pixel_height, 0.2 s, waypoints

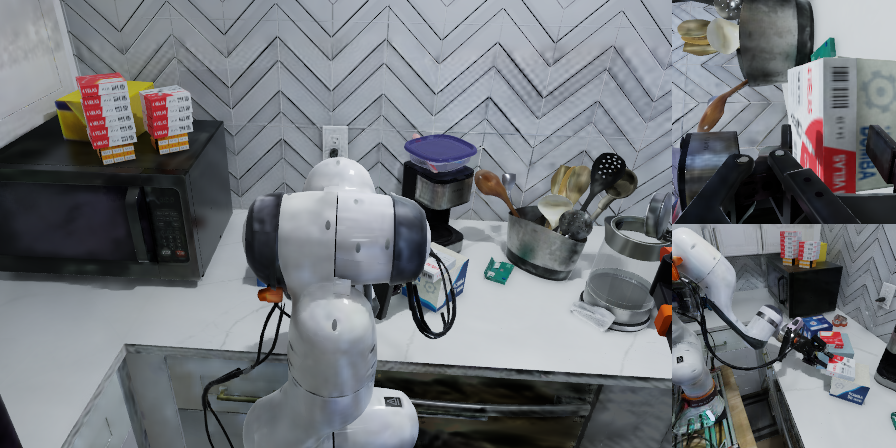R 188 708 991, 83 24 50, -17 97 -18, 55. Camera 835, 0 51 86, 100 -1 0

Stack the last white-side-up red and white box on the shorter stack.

R419266124501501500460
